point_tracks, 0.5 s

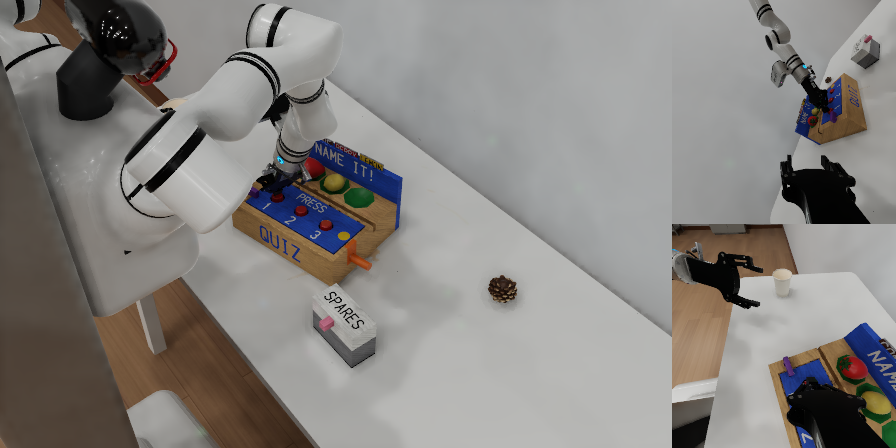R -113 -66 1420, -23 35 91, 86 -35 36, 0. L -303 -175 1450, 96 -10 26, 3 97 26, 60. Camera 1032, 0 -72 -70
0: (287.4, 162.6, 1.311)
1: (271.6, 191.0, 1.417)
2: (281.1, 187.4, 1.424)
10: (114.5, 137.6, 1.419)
11: (180.8, 153.9, 1.461)
12: (177.3, 112.4, 1.440)

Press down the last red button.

0: (271.1, 156.7, 1.288)
1: (256.3, 186.4, 1.393)
2: (266.0, 182.8, 1.400)
10: (117.9, 132.2, 1.417)
11: (182.2, 156.8, 1.450)
12: (182.6, 118.0, 1.408)
